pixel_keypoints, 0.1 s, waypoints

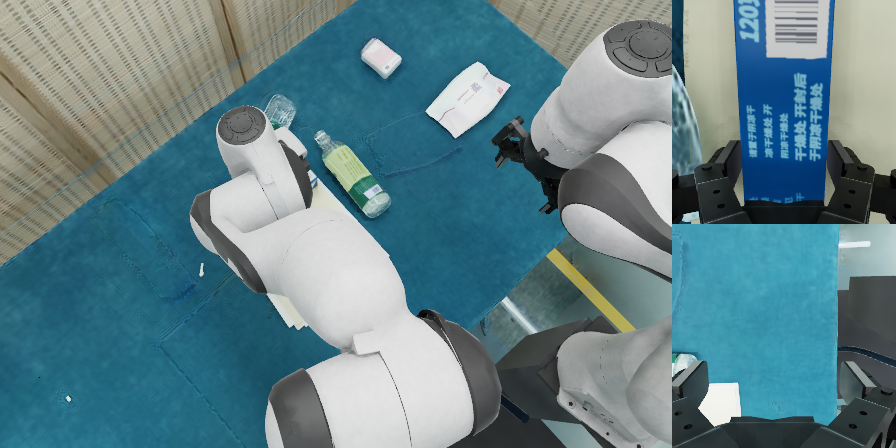R 277 -59 791, 0 30 95, 62 75 -24, 85. L -133 -40 1065, 0 30 95, 66 72 -23, 58. Camera 1040, 0 -30 -95

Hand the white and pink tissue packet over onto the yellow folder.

R723323576677374556702426554 L432413452451471458427431457
